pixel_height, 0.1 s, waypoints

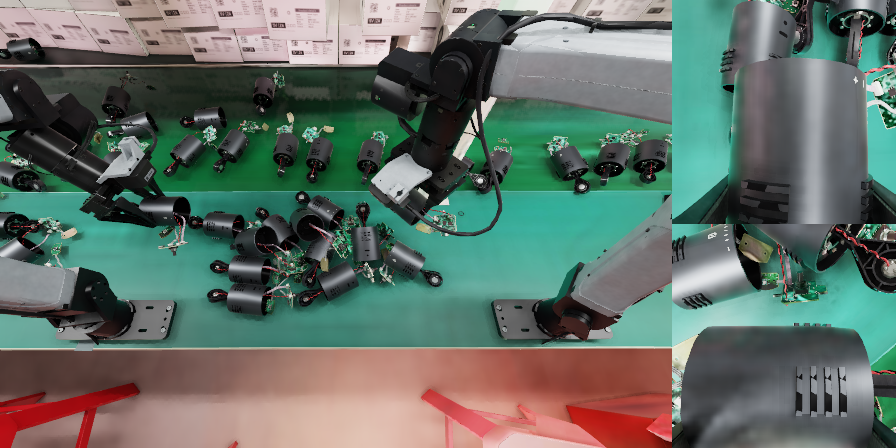R 141 417 280, 0 100 -5, -65 4 75, 66. L -339 452 266, 56 81 -17, -3 -19 -98, 54. Camera 560, 0 89 46, 100 0 0

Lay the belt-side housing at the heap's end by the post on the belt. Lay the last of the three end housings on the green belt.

R415191154500501501495 L157207116499499499495
